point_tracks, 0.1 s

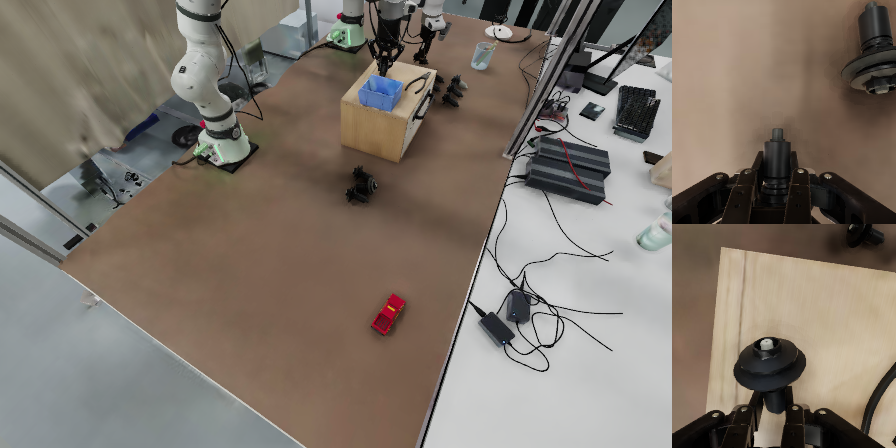R 180 -595 1153, 0 57 82, 95 25 -17, 25. L 450 -851 1578, 3 56 83, -46 74 -48, 27. Camera 858, -2 -57 -82
0: (387.8, 32.9, 1.055)
1: (377.6, 66.3, 1.157)
2: (389.3, 68.2, 1.149)
10: (427.6, 35.3, 1.478)
11: (421.1, 62.3, 1.566)
12: (424.0, 58.0, 1.589)

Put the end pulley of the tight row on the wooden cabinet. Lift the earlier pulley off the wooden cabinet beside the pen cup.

0: (388.2, 34.8, 1.061)
1: (381.8, 68.6, 1.161)
2: (387.0, 69.3, 1.157)
10: (428.9, 39.4, 1.482)
11: (423.0, 64.9, 1.575)
12: (424.3, 63.1, 1.585)
